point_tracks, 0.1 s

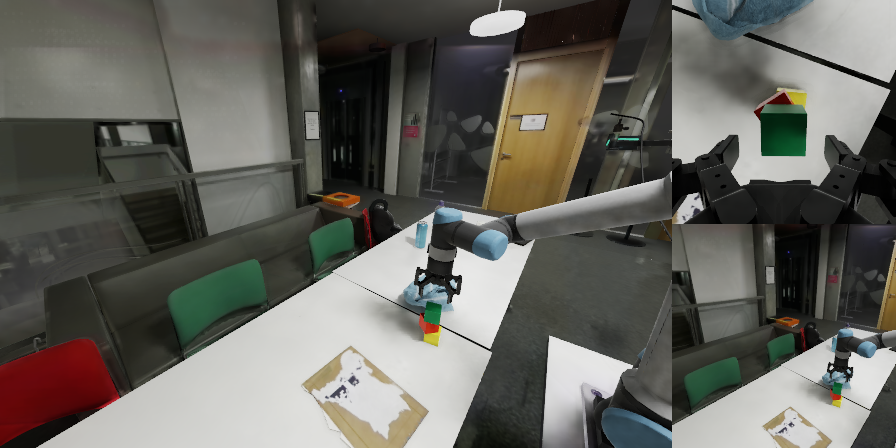R 328 243 830, 1 93 37, 91 14 -39, 75. Camera 720, -2 -93 -36
0: (439.8, 265.7, 0.786)
1: (419.9, 293.5, 0.848)
2: (450.4, 300.7, 0.812)

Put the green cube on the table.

0: (438.8, 272.8, 0.793)
1: (419.4, 300.0, 0.856)
2: (449.4, 307.3, 0.819)
